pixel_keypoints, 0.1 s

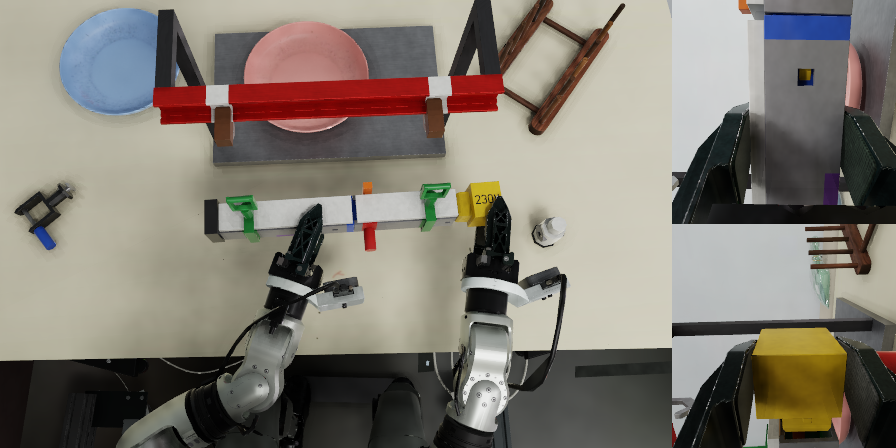R 197 -16 731, 17 -94 28, -1 28 96, 44. L -24 -8 732, 32 -91 24, 2 26 96, 41. Camera 830, 0 -28 -96

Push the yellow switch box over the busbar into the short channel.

R648620501659477531654484474 L448626500481494474481487528
